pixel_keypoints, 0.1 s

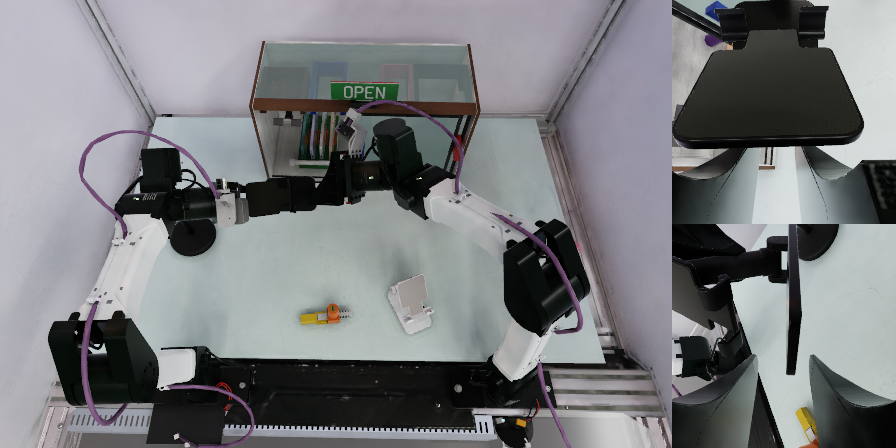R -38 -54 874, -92 1 39, 39 -18 91, 35. L -156 -52 869, 90 -10 43, 4 99 14, 24. Camera 955, -2 -51 -86

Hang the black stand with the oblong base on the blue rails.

R533455505472458511483454504 L359468500422468498421453502
